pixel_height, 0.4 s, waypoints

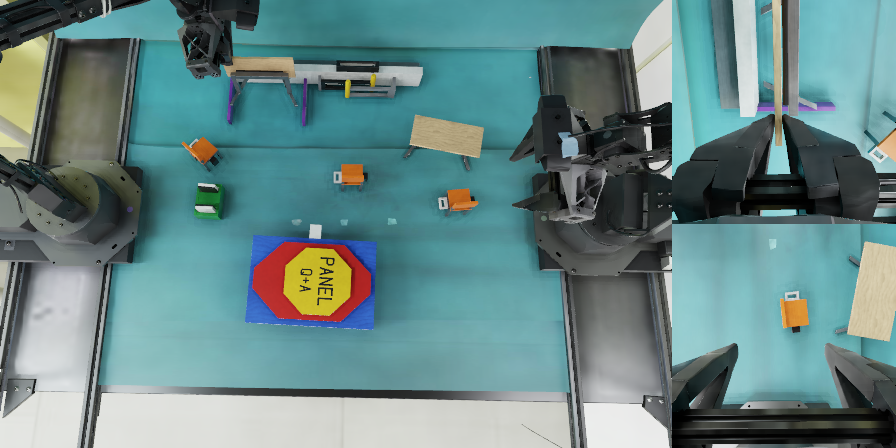R 273 648 215, -48 88 2, 3 0 100, 66. L -191 740 476, 26 97 -2, -2 -1 -100, 5. Camera 869, 0 97 22, 100 0 0

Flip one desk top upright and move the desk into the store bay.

R519181221500500500501 L233060121499501500495
